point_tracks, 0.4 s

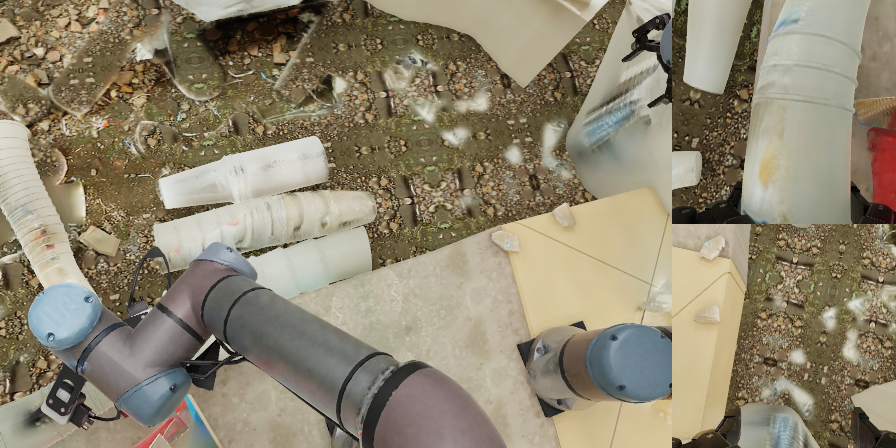R 536 -250 1087, -26 30 92, -40 -90 18, 87. L -337 243 968, -10 46 88, 49 80 -36, 79. Camera 1251, 16 -26 -95
0: (692.8, 43.8, 0.977)
1: (653.8, 108.7, 1.078)
2: (624.0, 56.9, 1.097)
10: (104.5, 357.7, 0.862)
11: (134.0, 406.4, 0.950)
12: (111.5, 351.0, 0.986)

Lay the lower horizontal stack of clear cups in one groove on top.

0: (692.9, 43.8, 0.977)
1: (653.9, 108.8, 1.078)
2: (624.1, 56.8, 1.097)
10: (121.1, 334.8, 0.836)
11: (145.0, 374.0, 0.933)
12: (131.1, 340.0, 0.954)
